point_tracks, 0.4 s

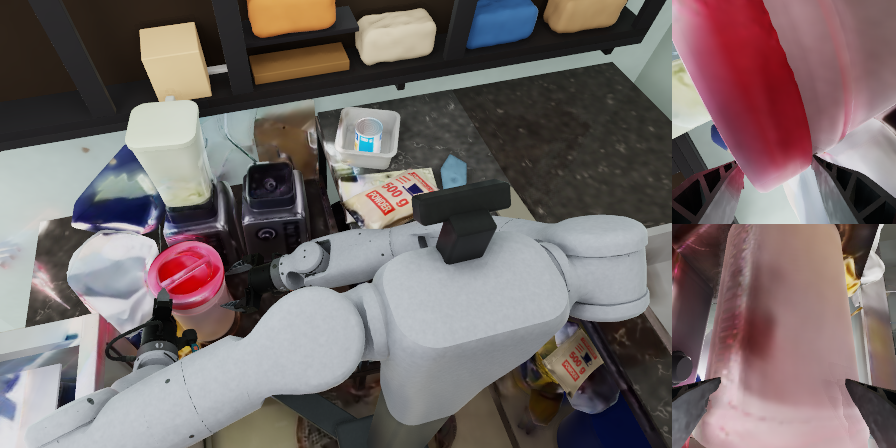R -264 157 1110, -89 28 36, 2 81 -58, 83. L -393 165 1023, -25 -59 77, -29 80 52, 42. Camera 1168, 0 -58 -81
0: (268.3, 277.3, 1.067)
1: (229.2, 270.5, 1.140)
2: (224.0, 308.6, 1.080)
10: (156.8, 340.7, 0.931)
11: (158.2, 308.1, 1.040)
12: (160.8, 288.2, 1.007)

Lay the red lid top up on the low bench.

0: (268.2, 277.3, 1.067)
1: (229.1, 270.4, 1.140)
2: (224.0, 308.5, 1.081)
10: (152.9, 335.5, 0.911)
11: (155.2, 300.7, 1.016)
12: (157.2, 284.2, 0.990)
